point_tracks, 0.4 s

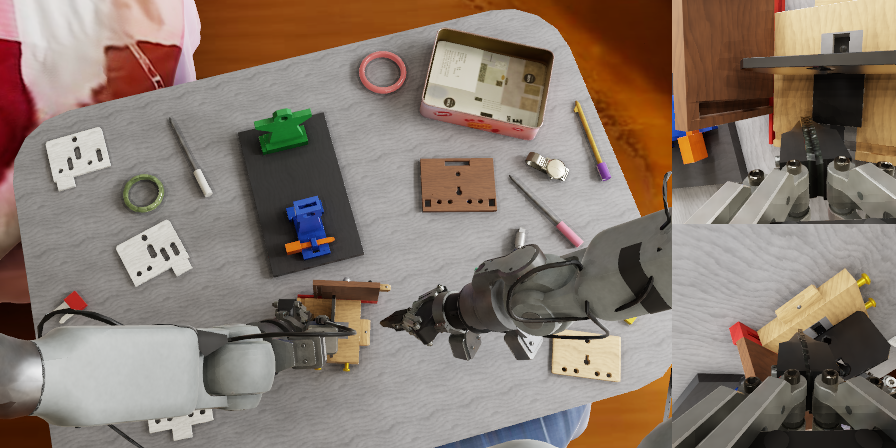R 73 149 1184, -63 20 75, -50 62 -60, 0. L -42 142 1209, 23 -9 97, 5 100 8, 0. Camera 1254, 0 -33 -95
0: (443.7, 313.4, 1.094)
1: (387.9, 318.4, 1.190)
2: (381.7, 327.7, 1.178)
10: (285.2, 334.2, 1.092)
11: (308.7, 322.9, 1.209)
12: (307.9, 310.0, 1.208)

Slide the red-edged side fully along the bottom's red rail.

0: (460.2, 280.5, 1.136)
1: (397.3, 295.7, 1.217)
2: (394.5, 305.8, 1.204)
10: (282.9, 340.7, 1.103)
11: (306.4, 328.7, 1.220)
12: (305.6, 316.0, 1.219)
